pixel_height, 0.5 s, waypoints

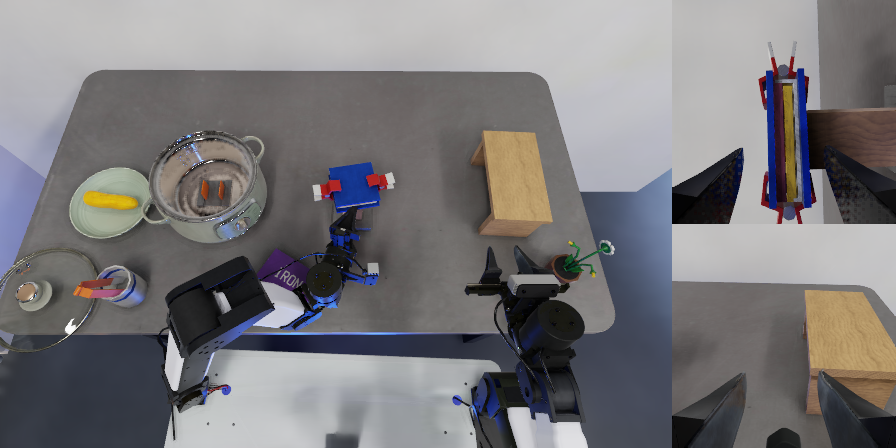R 307 655 240, 0 26 96, 100 -1 0, 44. L 35 726 345, 32 1 95, -1 100 -1, 50. Camera 855, 0 91 41, 100 0 0

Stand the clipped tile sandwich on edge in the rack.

R503252200500500500501 L357205126500500499499
